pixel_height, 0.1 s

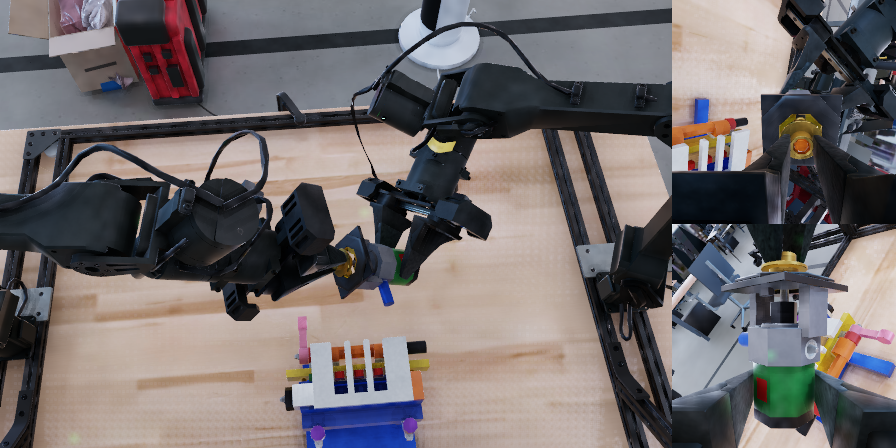R 62 650 263, -42 34 -84, -57 63 53, 40. L -11 599 244, 80 58 17, 55 -81 21, 15. Camera 904, -1 90 44, 100 1 0

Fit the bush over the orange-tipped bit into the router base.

R394263254500500500460 L333263303500500500485
